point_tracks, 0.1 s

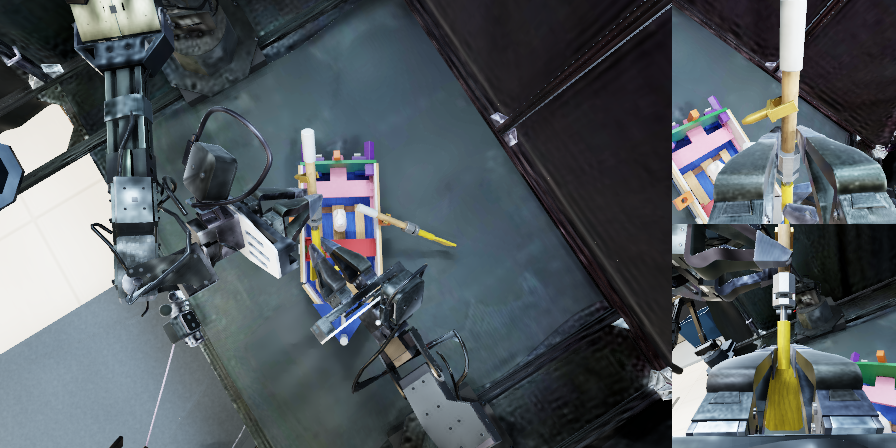R -21 32 575, -60 -78 19, 74 -45 49, 10. L -32 -33 524, 75 -45 49, 66 44 -60, 8. Camera 863, 0 -9 -100
0: (374.5, 319.4, 0.553)
1: (312.3, 252.8, 0.568)
2: (329.1, 242.3, 0.583)
10: (226.4, 242.9, 0.466)
11: (317.5, 202.1, 0.516)
12: (303.3, 193.0, 0.533)

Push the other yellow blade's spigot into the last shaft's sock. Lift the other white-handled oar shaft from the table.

0: (375.3, 317.8, 0.549)
1: (315.8, 248.8, 0.567)
2: (327.0, 241.8, 0.577)
10: (226.4, 242.9, 0.466)
11: (315.3, 200.8, 0.518)
12: (305.3, 194.3, 0.531)
